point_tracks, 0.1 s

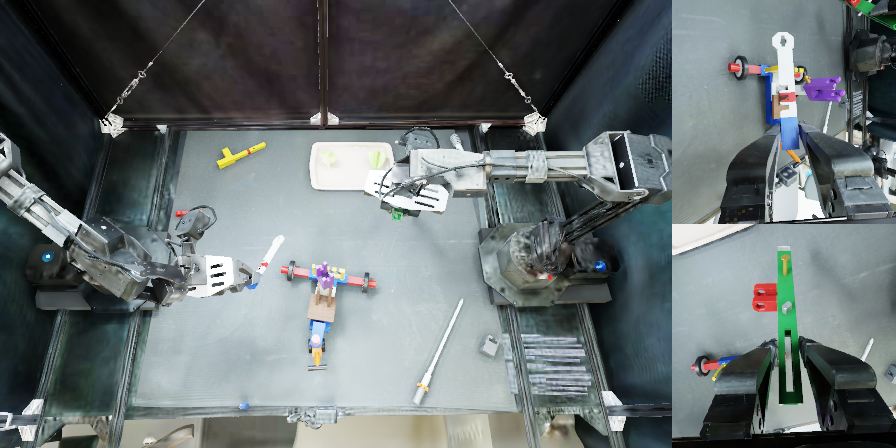R 127 -27 865, 1 25 97, 96 27 -8, 18. L -156 102 782, 61 4 79, 78 -20 -59, 16. Camera 974, 2 -41 -91
0: (406.7, 191.6, 0.749)
1: (388.8, 208.2, 0.867)
2: (406.6, 213.1, 0.864)
10: (195.7, 283.1, 0.687)
11: (258.8, 277.6, 0.771)
12: (245.8, 280.0, 0.793)

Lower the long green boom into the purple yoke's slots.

0: (404.7, 185.2, 0.743)
1: (388.6, 207.1, 0.858)
2: (398.2, 209.6, 0.857)
10: (199.3, 278.7, 0.673)
11: (262.1, 275.2, 0.758)
12: (255.2, 277.3, 0.770)
